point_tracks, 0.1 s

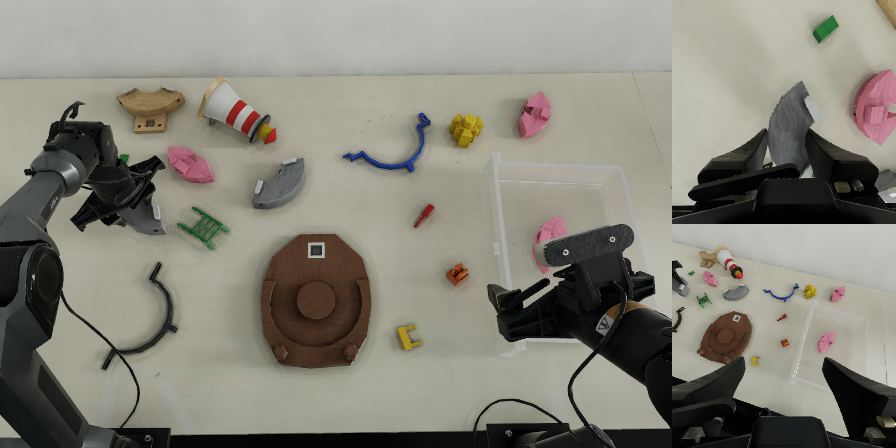R 231 66 576, -17 -21 96, 96 -26 11, 98. L -351 -25 865, -8 38 92, 69 -65 32, 46. Camera 834, 0 -42 -91
0: (611.2, 324.3, 0.461)
1: (490.4, 296.3, 0.569)
2: (584.5, 268.1, 0.583)
10: (108.0, 177.0, 0.754)
11: (147.3, 197.5, 0.875)
12: (115.9, 221.8, 0.854)

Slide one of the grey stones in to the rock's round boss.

0: (611.5, 324.4, 0.460)
1: (490.6, 296.3, 0.569)
2: (584.7, 268.1, 0.583)
10: (124.2, 168.7, 0.738)
11: (162.5, 193.8, 0.857)
12: (133.0, 209.6, 0.843)
